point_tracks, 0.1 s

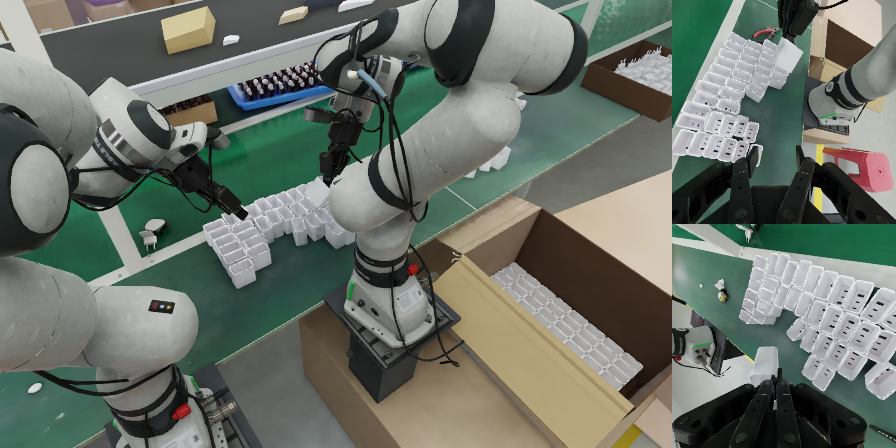R -25 -94 1103, -33 90 29, 43 -13 89, 3. L -216 -25 969, 52 55 65, 66 22 -72, 55. Camera 901, 0 -71 -71
0: (342.3, 139.2, 1.068)
1: (323.9, 186.1, 1.092)
2: (328.0, 185.5, 1.113)
10: (195.2, 177.9, 0.891)
11: (244.6, 215.9, 0.941)
12: (227.2, 208.8, 0.996)

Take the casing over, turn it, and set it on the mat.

0: (333.4, 139.5, 1.057)
1: (309.5, 184.8, 1.065)
2: (311.7, 185.1, 1.084)
10: (191.2, 181.7, 0.905)
11: (247.6, 208.6, 0.952)
12: (231.4, 204.6, 1.010)
